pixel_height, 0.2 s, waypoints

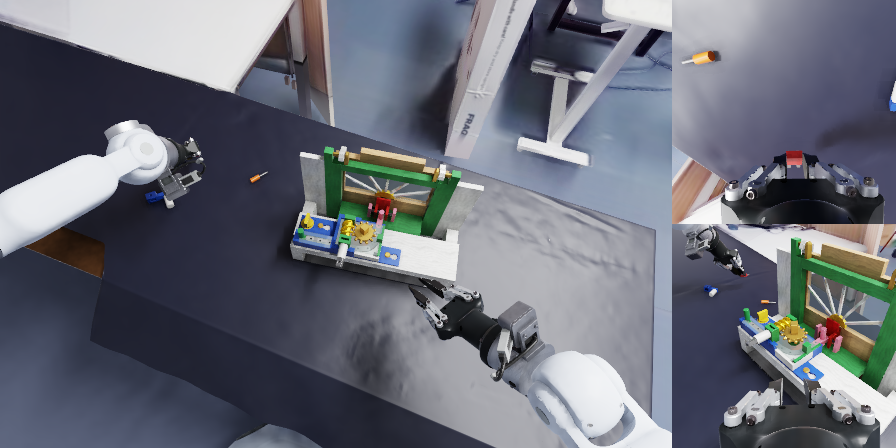R 144 712 229, -48 57 66, 80 -1 60, 24. L -343 839 603, 1 81 59, -91 26 -34, 17. Camera 898, 0 90 44, 100 0 0

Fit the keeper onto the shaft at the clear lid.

R418286186500500500499 L202157069494477479484
